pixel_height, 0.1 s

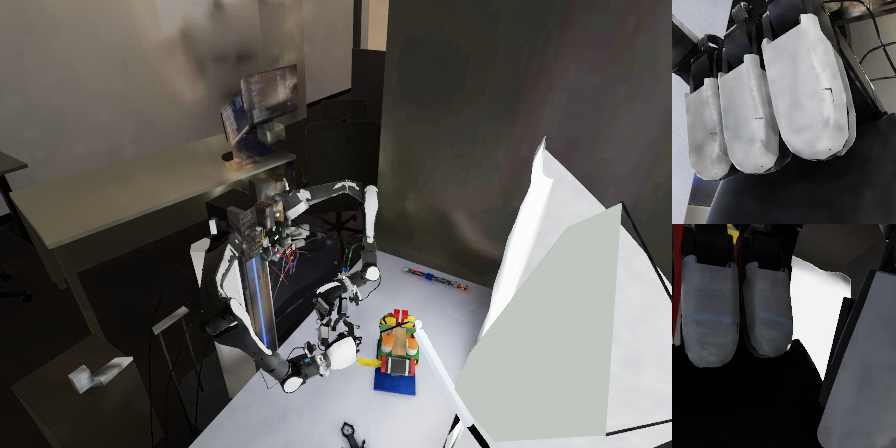R 5 920 896, 4 -45 89, -99 -15 -3, 35, tips 32 104 76, 35 44 80, 22 77 10, 38 76 -3, 52 74 -17. L -12 994 942, -5 81 -58, -97 -18 -17, 3, tips 33 -83 70, 34 -52 72, 21 -71 12, 35 -70 -1, 51 -70 -13. Camera 1092, 0 53 85, 100 0 0

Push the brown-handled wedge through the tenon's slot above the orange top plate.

R337328157488500499497t500501500i500500500m500500500r500500500 L332327098500500500497t500500500i500500500r500500500
